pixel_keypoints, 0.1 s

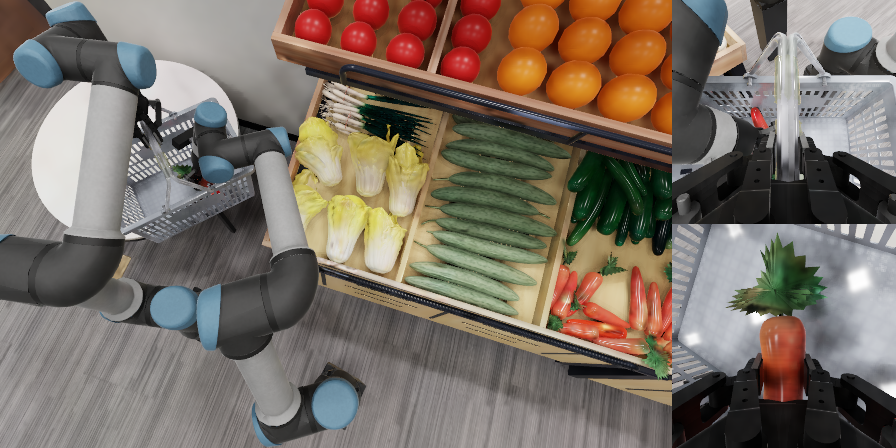R -407 -127 1176, -36 49 80, 53 -59 60, 32. L -451 -207 949, 25 69 68, -87 47 -17, 18. Camera 1331, 0 -33 -94

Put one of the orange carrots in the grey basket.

R369404507364442515369438498 L287307500313377501322371498
